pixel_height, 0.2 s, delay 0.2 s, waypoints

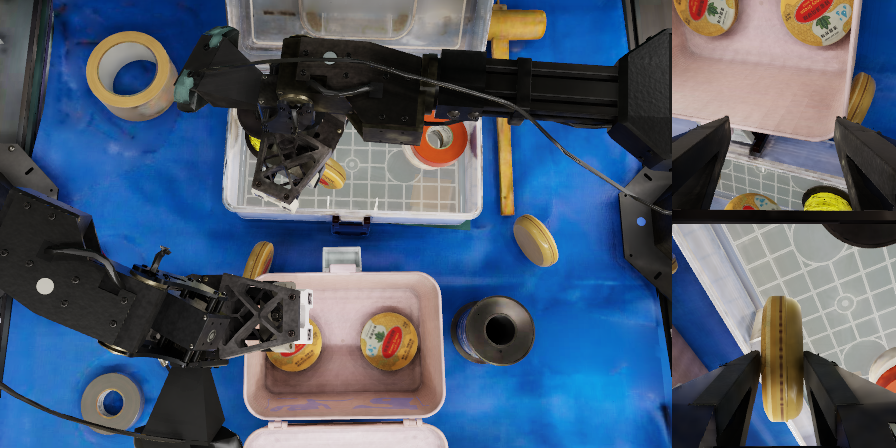R -28 642 211, -1 100 0, 42 0 91, 20. L -72 604 34, 29 96 2, -96 29 1, 49. Camera 794, 0 98 21, 100 0 0

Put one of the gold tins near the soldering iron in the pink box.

R309159152500499500480 L161300141503530534499
